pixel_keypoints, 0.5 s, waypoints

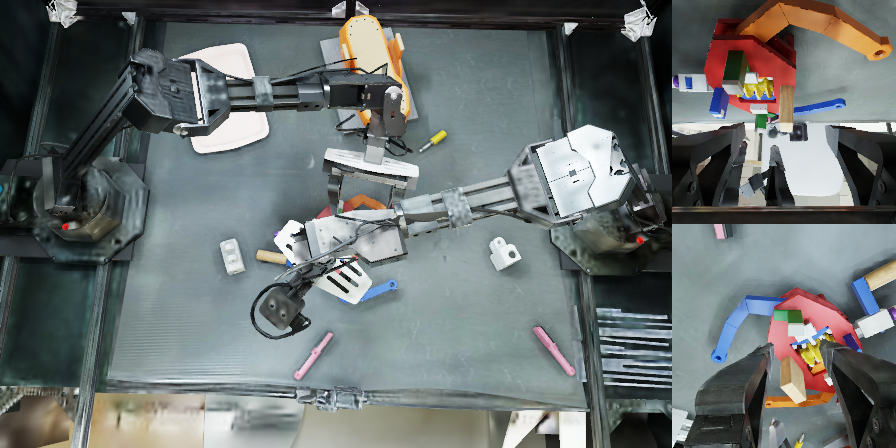R -12 74 850, 2 26 96, -78 -60 18, 35. L 37 -3 876, -16 86 48, 98 19 -1, 69. Camera 937, 1 -28 -96

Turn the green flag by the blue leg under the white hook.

R490545501506587499478552501 L536394486551502486495486489
